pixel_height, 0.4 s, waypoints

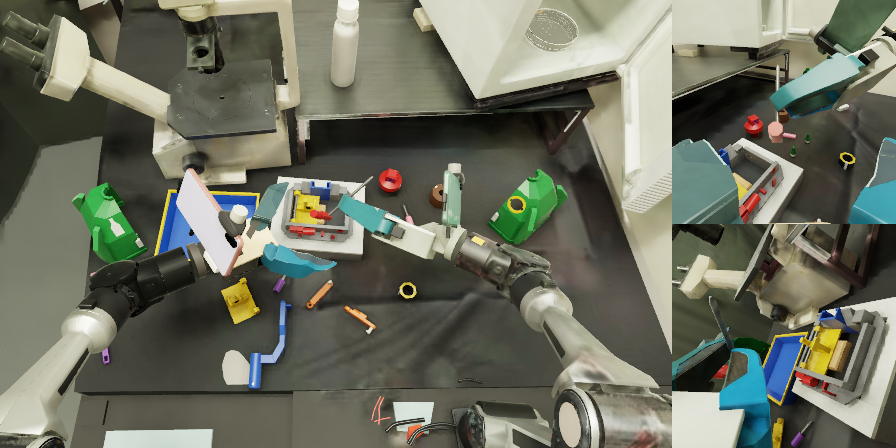R 53 660 374, -79 26 56, 49 82 30, 3. L -9 654 340, 86 16 48, 49 -2 -87, 36. Camera 846, 4 89 46, 100 -5 0

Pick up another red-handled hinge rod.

R348205186500500500497 L316215190501498501501
